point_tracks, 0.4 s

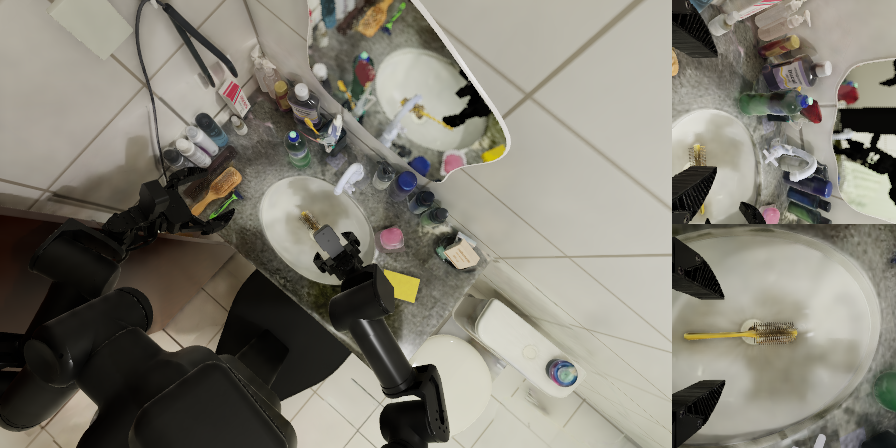R -12 63 1050, -25 -25 93, 79 -61 5, 83. L -265 -80 858, 67 -41 62, 58 81 -9, 105. Camera 1070, -1 -10 -100
0: (342.9, 260.2, 0.938)
1: (317.7, 256.7, 1.048)
2: (345.9, 235.1, 1.053)
10: (176.9, 209.5, 0.783)
11: (239.1, 211.5, 0.853)
12: (210.0, 169.3, 0.864)

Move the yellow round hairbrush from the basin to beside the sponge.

0: (341.5, 259.3, 0.964)
1: (318.0, 256.6, 1.074)
2: (344.0, 235.9, 1.080)
